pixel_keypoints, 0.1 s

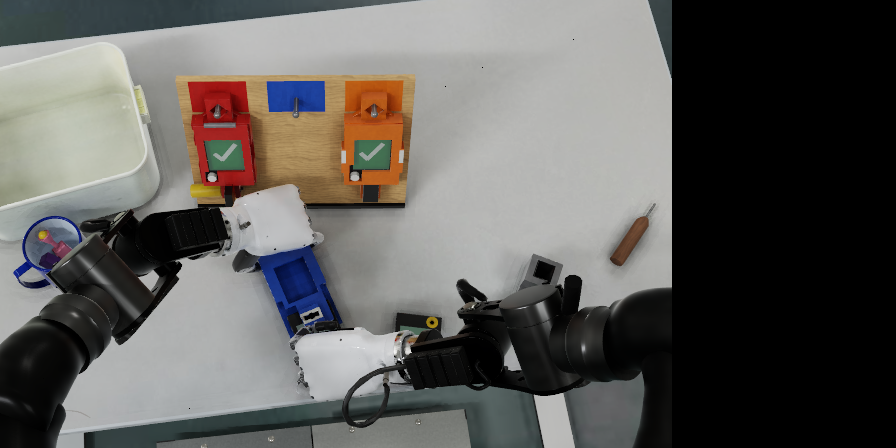R -4 180 1113, 0 35 94, -92 37 -14, 57, tips -67 111 178, -73 185 191, -67 123 143, -86 121 132, -107 126 124. L -69 41 1162, 7 49 87, 91 -38 14, 69, tips 29 97 190, 30 197 197, 40 128 150, 61 130 141, 81 136 135. Camera 1117, 0 -35 -94

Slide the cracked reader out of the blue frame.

R503701494524715493481744495t500499500i500500500 L436478500473531499422562501t500500500r500500500
